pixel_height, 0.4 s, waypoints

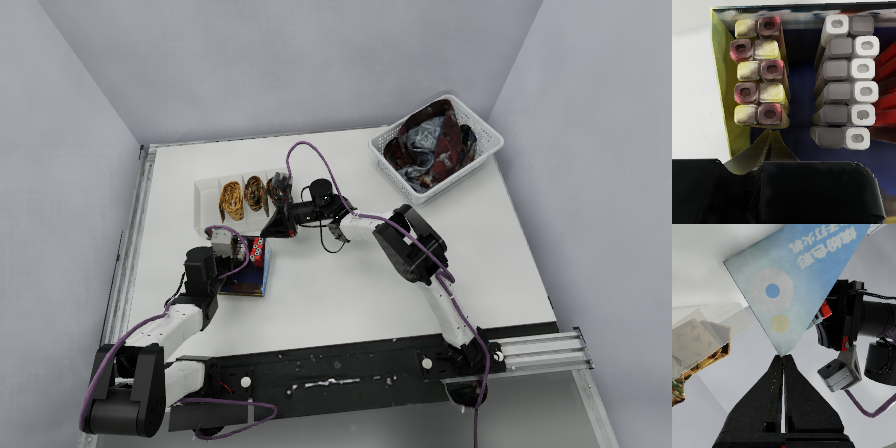R -203 881 466, -99 10 -13, 6 -49 -87, 0. L -310 949 403, 1 58 81, 100 5 -5, 0. Camera 987, -1 87 48, 100 2 0

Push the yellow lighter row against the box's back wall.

R266235093496500496500 L227262043503500500500
